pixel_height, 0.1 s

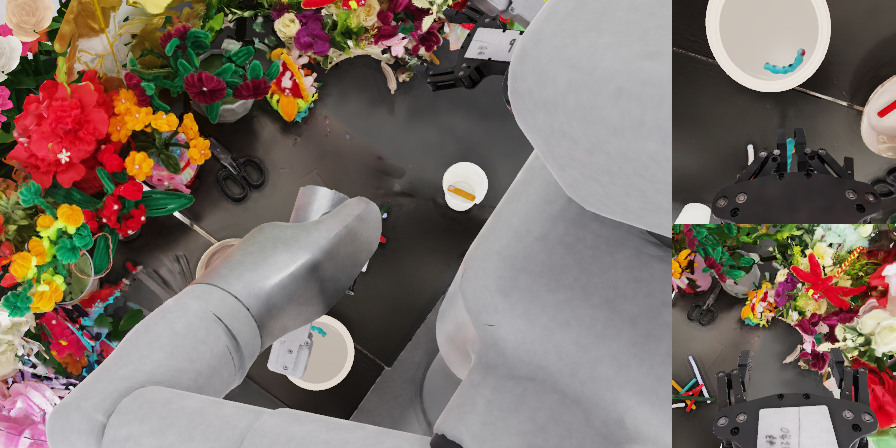R 121 1020 514, -73 56 39, 46 -3 89, 70. L -19 1201 276, 0 100 0, -96 0 27, 7. Camera 1249, 0 96 28, 100 0 0

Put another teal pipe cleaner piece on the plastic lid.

L321302046500480499493
